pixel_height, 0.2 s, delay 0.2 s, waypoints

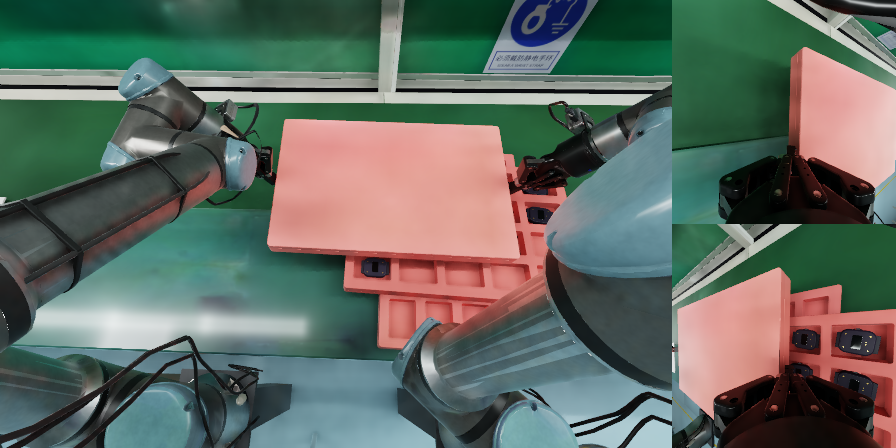R 375 621 379, -49 87 4, 87 49 -6, 0. L -164 621 412, 49 87 -3, 87 -49 -5, 0. Camera 754, -2 90 43, 100 3 0

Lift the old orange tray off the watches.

R500183132500501502501 L264174134500502500501
